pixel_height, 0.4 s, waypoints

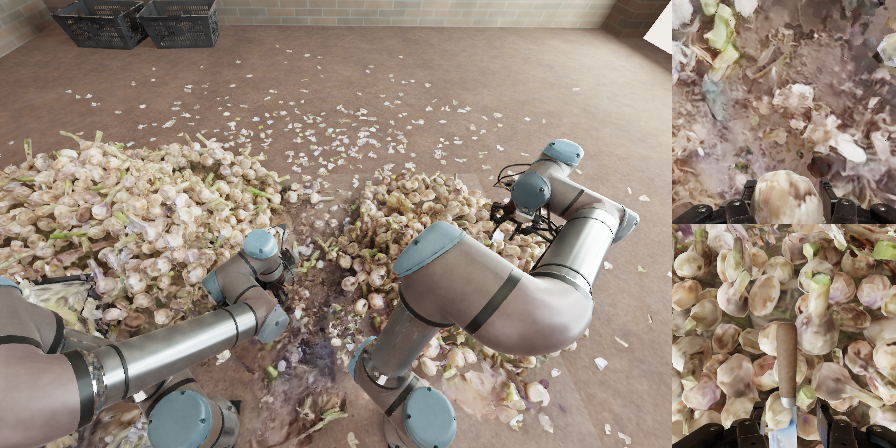R 533 727 554, 0 100 -1, -83 0 56, 45. L -177 891 414, 0 100 2, 59 2 -81, 54. Camera 964, 1 78 63, 100 -1 0

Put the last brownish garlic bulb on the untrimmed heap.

R503233237500500500499 L243264210510425497459
